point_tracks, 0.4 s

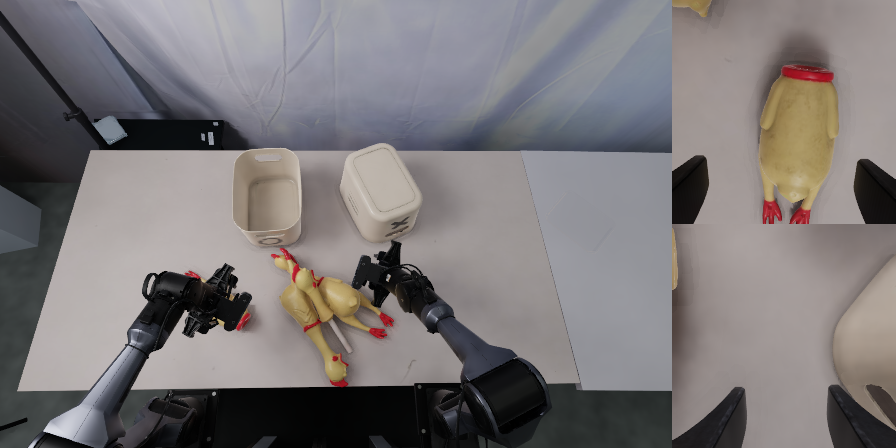R 103 110 922, -24 -13 96, 31 -95 -5, 45. L -266 182 819, 2 30 95, -46 85 -26, 84. Camera 974, 2 -39 -92
0: (394.1, 279.7, 0.806)
1: (371.6, 278.5, 0.924)
2: (379.5, 254.7, 0.920)
10: (200.7, 297.4, 0.705)
11: (208.3, 323.7, 0.806)
12: (232.8, 282.8, 0.833)

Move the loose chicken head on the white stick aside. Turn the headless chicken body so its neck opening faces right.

0: (361.9, 280.4, 0.748)
1: (327.8, 296.2, 0.834)
2: (345.5, 278.0, 0.868)
10: (200.7, 298.5, 0.711)
11: (205.6, 325.8, 0.809)
12: (232.2, 285.5, 0.839)
